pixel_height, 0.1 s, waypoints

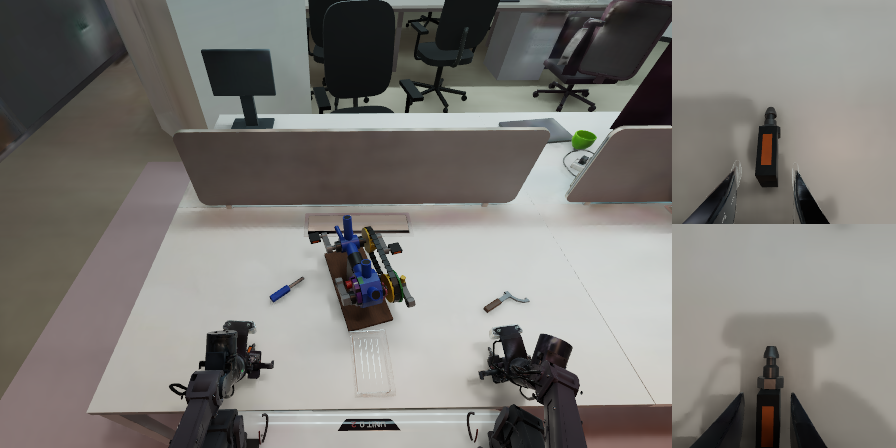R 416 867 301, -9 86 50, 99 1 15, 28. L -230 853 309, 3 85 53, 100 0 -5, 32. Camera 890, 0 74 67, 100 0 0

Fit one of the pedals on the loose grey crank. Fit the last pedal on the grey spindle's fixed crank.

R496362018499501498501 L249357032500500501501
